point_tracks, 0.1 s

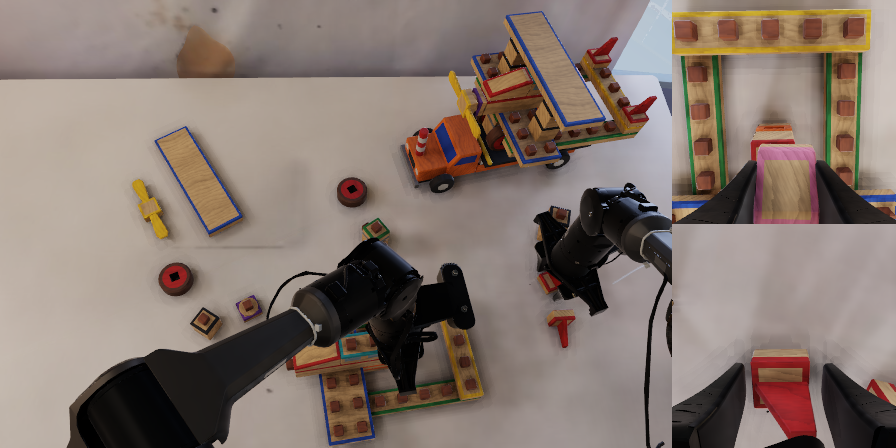R 341 88 894, 1 48 88, 34 83 -45, 44. L 86 156 757, 19 46 87, 12 86 -49, 31. Camera 845, 0 -48 -88
0: (582.6, 246.5, 0.789)
1: (543.6, 262.8, 0.909)
2: (564.7, 298.4, 0.880)
10: (392.1, 311.6, 0.654)
11: (404.6, 360.4, 0.745)
12: (397.9, 323.3, 0.770)

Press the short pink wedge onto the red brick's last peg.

0: (582.6, 246.5, 0.789)
1: (543.4, 262.4, 0.909)
2: (564.9, 298.8, 0.880)
10: (392.0, 311.6, 0.654)
11: (402.3, 348.3, 0.754)
12: (399.4, 333.5, 0.764)
